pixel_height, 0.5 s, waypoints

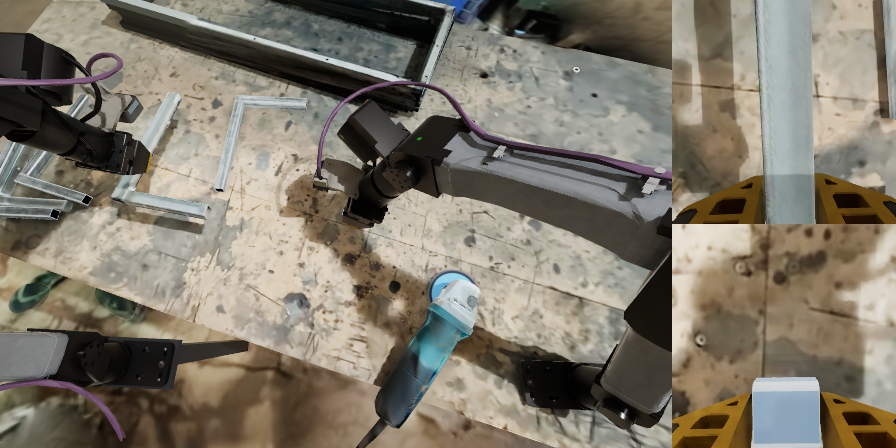R 20 526 224, -38 92 6, 25 4 97, 29. L -375 467 295, 6 96 29, 98 0 -20, 19. Camera 577, -2 94 34, 100 2 0

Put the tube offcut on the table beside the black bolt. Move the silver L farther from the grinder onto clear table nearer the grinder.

R419169078506518507471 L240193126504547498481
